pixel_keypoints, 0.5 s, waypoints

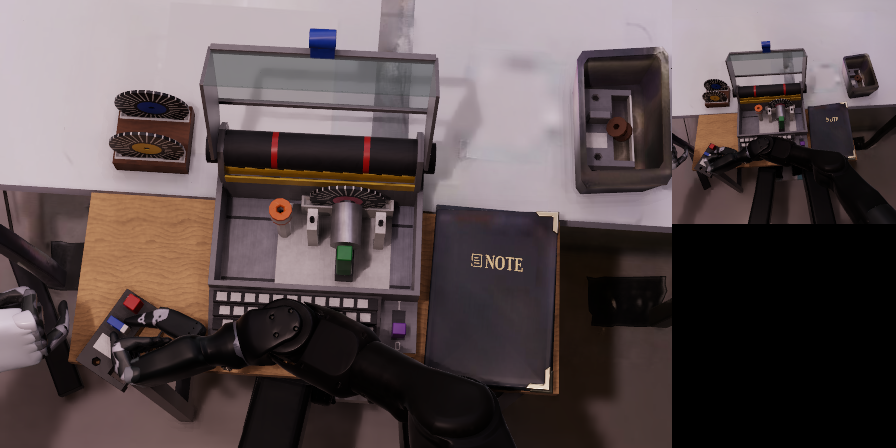R -255 124 1257, -66 -35 67, -62 75 -22, 15, tips -28 95 159, -33 135 174, -34 100 113, -51 109 108, -69 116 101. L -337 90 1198, 16 -56 82, 98 19 -6, 37, tips -11 106 153, -10 170 148, 8 124 97, 22 122 94, 44 125 93. Camera 1267, 0 -28 -96

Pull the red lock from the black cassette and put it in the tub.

R337708474297624481272662478t500500500i500499500m500500500 L161724500231626500179610500t500501500i500499500
